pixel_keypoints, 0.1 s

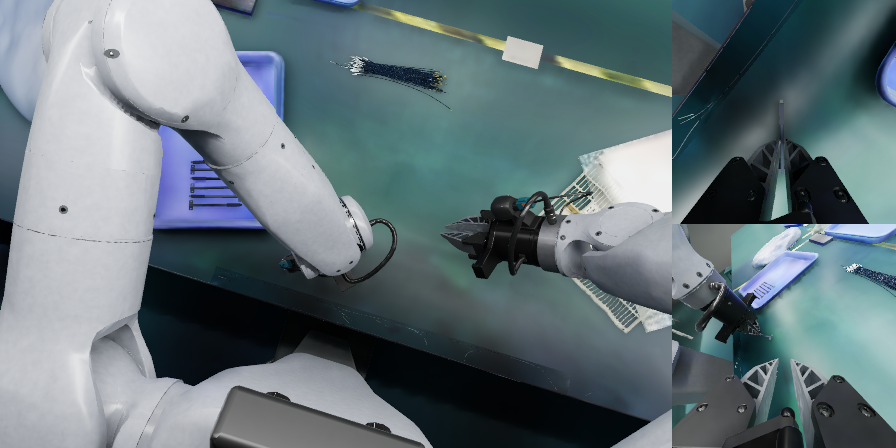R 176 11 739, -68 -9 73, 58 -67 46, 14. L -6 49 845, 1 16 99, -44 -88 14, 3. Camera 855, 0 -15 -99

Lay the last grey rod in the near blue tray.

R687525500608520501617501499 L495529500495534500499548500
